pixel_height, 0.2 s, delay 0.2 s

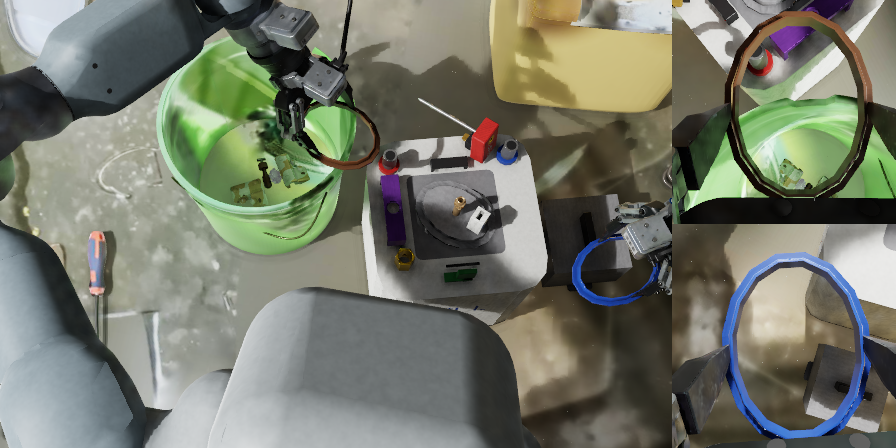R 387 1113 316, -34 93 -16, -42 0 91, 85. L -1 1086 511, 43 86 -26, -55 3 -83, 86. Camera 1450, 0 95 32, 100 0 0

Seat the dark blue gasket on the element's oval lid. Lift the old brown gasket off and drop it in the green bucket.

R624249379501499501459 L303116369502499499459
